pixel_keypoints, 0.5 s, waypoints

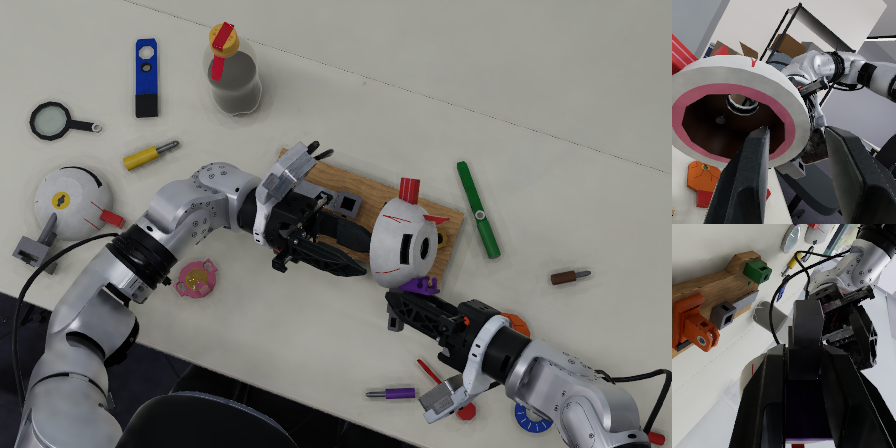R 64 73 820, -78 -41 48, -54 3 -84, 16. L 26 32 801, 85 36 -38, -53 52 -67, 30. Camera 941, 0 -26 -97

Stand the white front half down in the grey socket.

R671698500570609492560612508 L438495495528582496552542493
